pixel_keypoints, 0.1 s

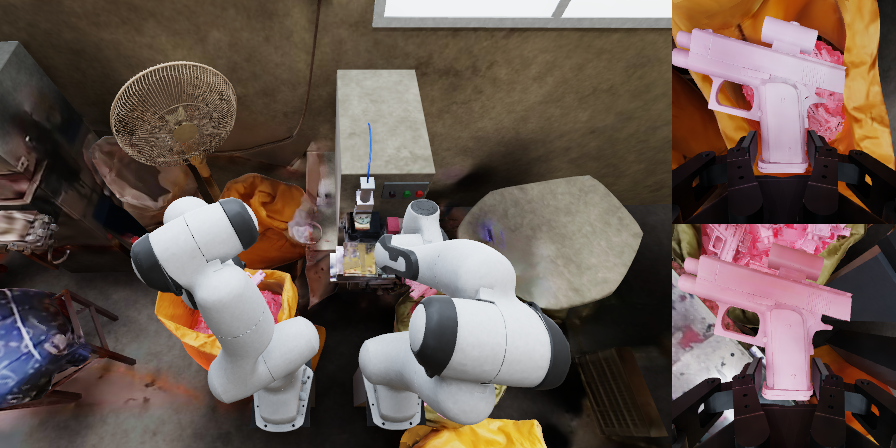R 229 160 1142, 2 62 78, -62 62 -47, 44. L -382 208 1258, -1 50 87, -42 79 -46, 44. Camera 1146, 2 -48 -88

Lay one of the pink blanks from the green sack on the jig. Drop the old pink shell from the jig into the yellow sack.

R566541488562568482559577497 L379570519386593525390584510
